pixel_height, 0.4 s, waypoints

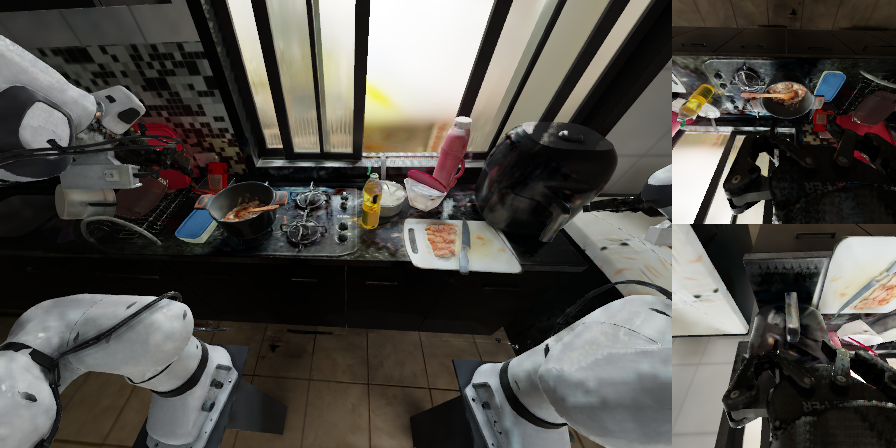R 754 467 490, 4 77 64, -100 0 7, 76. L -420 304 488, 5 86 51, -100 3 4, 87. Camera 717, -3 71 70, 100 4 0

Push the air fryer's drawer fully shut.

done
